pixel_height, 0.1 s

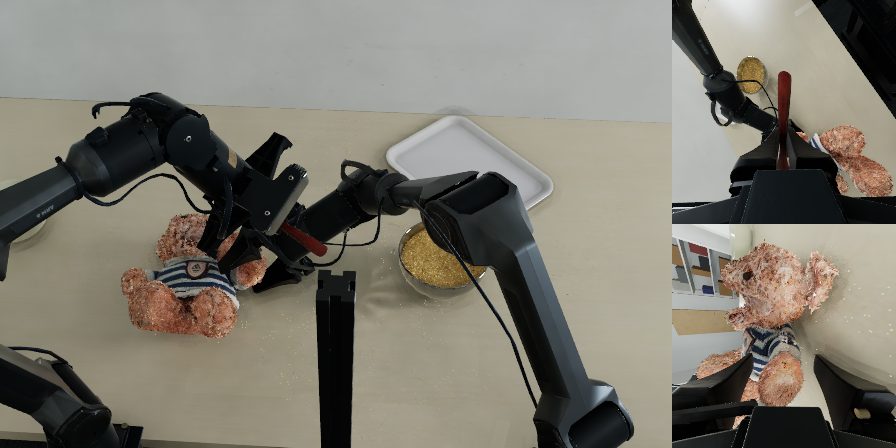R -140 899 704, -81 54 -24, 49 84 23, 79. L -78 696 628, 41 88 23, -54 44 -71, 9. Camera 952, 0 75 67, 100 0 0

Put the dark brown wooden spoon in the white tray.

R256263069498501500501 L274221255500500500495
